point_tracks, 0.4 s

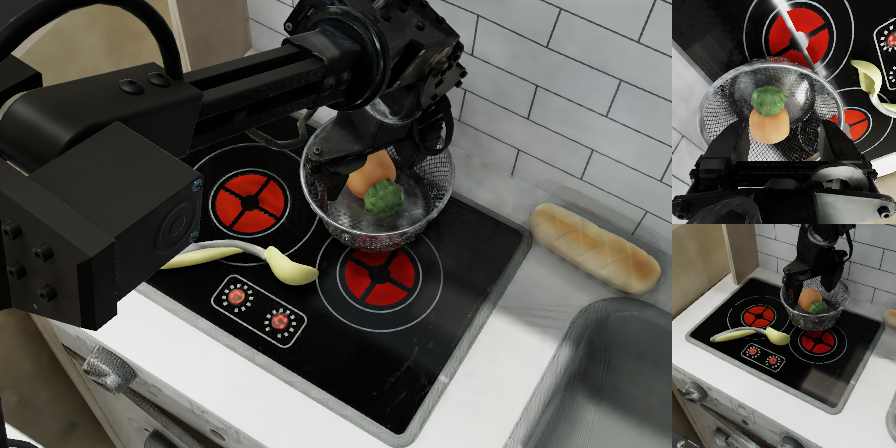R 21 -42 647, -13 35 93, -89 37 -27, 55. Camera 606, 0 -50 -86
0: (401.2, 76.1, 0.535)
1: (414.5, 143.8, 0.657)
2: (318.3, 182.3, 0.637)

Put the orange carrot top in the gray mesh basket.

0: (410.8, 57.2, 0.503)
1: (430.2, 130.1, 0.624)
2: (327.1, 170.3, 0.606)
